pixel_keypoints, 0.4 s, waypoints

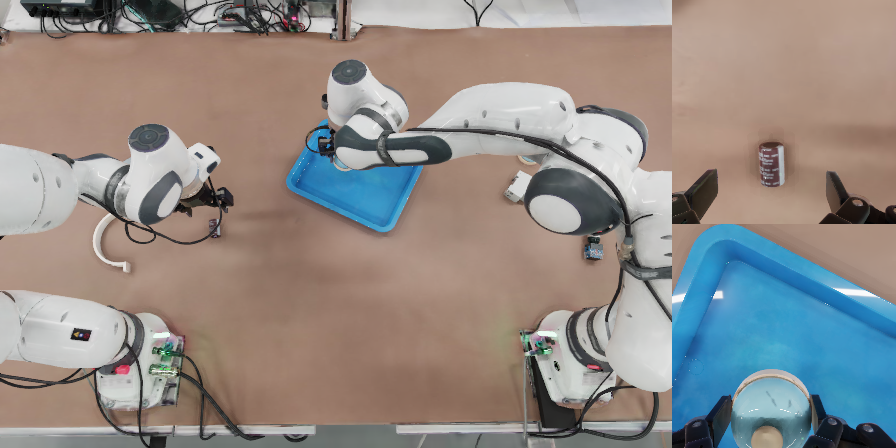R 26 -178 1105, 0 35 94, 100 -2 1, 65. L -327 -31 1030, 1 34 94, 99 -12 3, 84. Camera 1045, 0 -35 -94

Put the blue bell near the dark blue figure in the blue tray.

R508369509500406508516405507 L359453500394479500354486500
